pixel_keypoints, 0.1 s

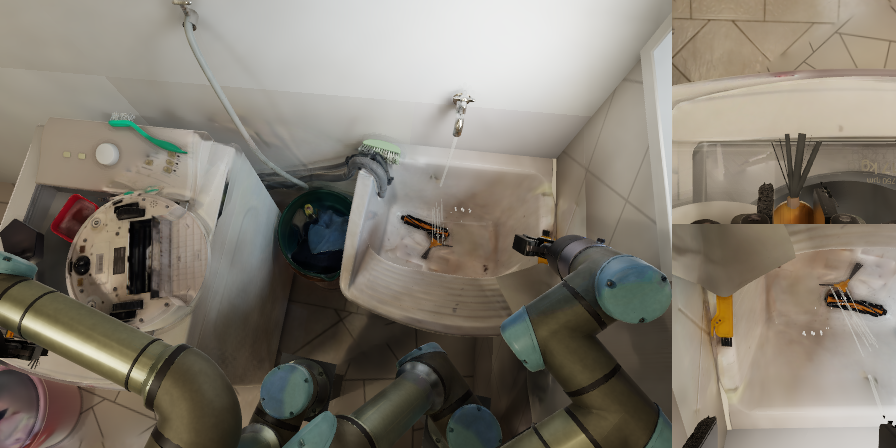R 410 37 778, 18 -14 97, -97 -16 16, 88. L -641 267 861, 12 33 94, -98 -14 17, 24. Camera 1391, -10 -35 -93

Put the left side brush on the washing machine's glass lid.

L193687594232688580239690585
